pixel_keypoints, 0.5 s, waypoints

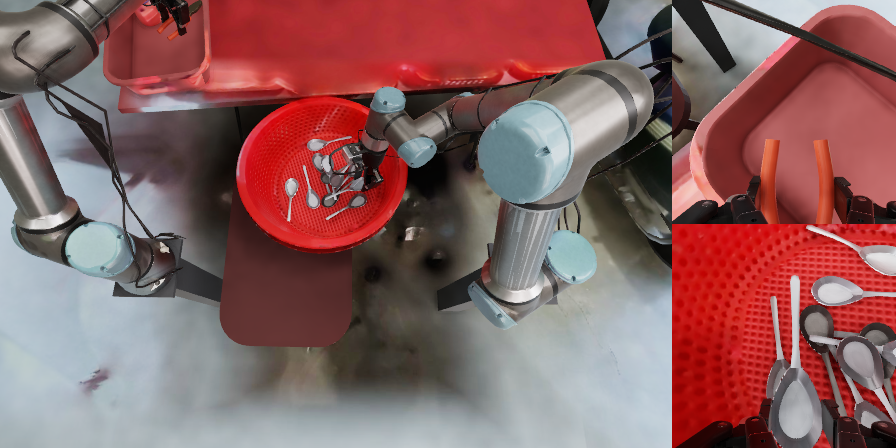R 77 -125 1111, -15 52 84, -44 -79 41, 44. L -457 -559 1044, -13 46 88, -79 -59 20, 60. Camera 977, -1 -30 -95

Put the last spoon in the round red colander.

R529423541523465544520456529 L314174576323229564333238573
